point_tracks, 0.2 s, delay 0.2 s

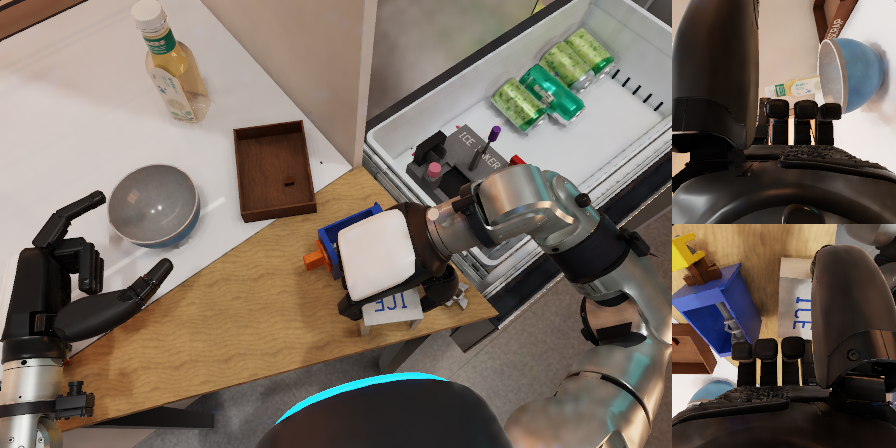R 65 104 571, 6 81 58, -99 11 -6, 72, tips -67 55 190, -70 145 196, -56 85 122, -74 95 117, -93 101 109. L -236 13 507, 68 -72 14, 74 66 -15, 97, tips -25 -37 201, -26 -152 207, -29 -83 134, -49 -88 131, -70 -93 128. Camera 630, 0 -41 -91
0: (389.7, 229.9, 0.501)
1: (425.2, 303.5, 0.573)
2: (352.0, 312.5, 0.568)
3: (-0.067, 0.055, 0.190)
4: (-0.070, 0.145, 0.196)
5: (-0.056, 0.085, 0.122)
6: (-0.074, 0.095, 0.117)
7: (-0.093, 0.101, 0.109)
10: (37.4, 317.5, 0.490)
11: (157.5, 271.3, 0.498)
12: (86.6, 200.7, 0.516)
13: (-0.025, -0.037, 0.201)
14: (-0.026, -0.152, 0.207)
15: (-0.029, -0.083, 0.134)
16: (-0.049, -0.088, 0.131)
17: (-0.070, -0.093, 0.128)

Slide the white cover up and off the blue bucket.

0: (388.9, 230.9, 0.503)
1: (433.0, 302.7, 0.576)
2: (343.1, 313.8, 0.570)
3: (-0.067, 0.050, 0.191)
4: (-0.070, 0.150, 0.197)
10: (37.3, 317.4, 0.490)
11: (157.4, 271.3, 0.498)
12: (86.5, 200.6, 0.516)
